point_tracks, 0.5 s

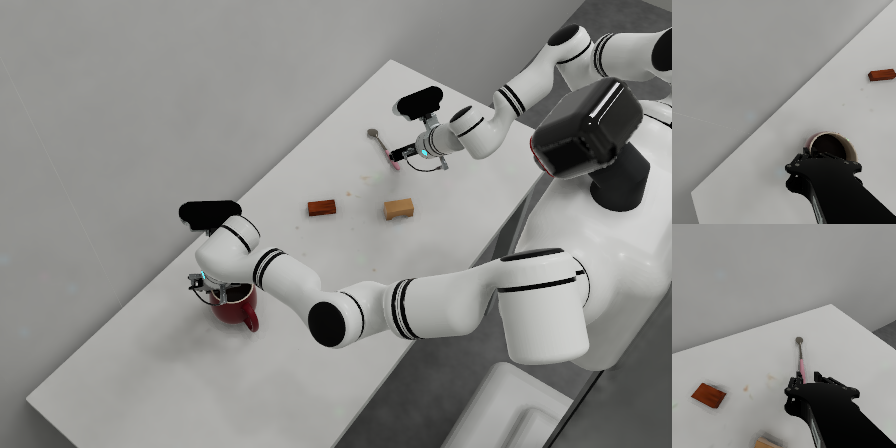R 143 -155 1536, -28 3 96, 89 -37 27, 28. L -228 117 1288, -25 29 93, 96 -5 27, 6. Camera 1199, 0 -60 -80
0: (423.5, 145.6, 1.421)
1: (391.9, 156.9, 1.530)
2: (410.8, 149.5, 1.543)
10: (217.5, 273.2, 1.177)
11: (218.9, 287.1, 1.292)
12: (204.4, 288.2, 1.285)

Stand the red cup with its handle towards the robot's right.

0: (423.4, 145.5, 1.421)
1: (391.7, 156.9, 1.529)
2: (410.8, 149.4, 1.543)
10: (215.6, 271.0, 1.171)
11: (215.0, 285.5, 1.284)
12: (204.0, 286.3, 1.279)
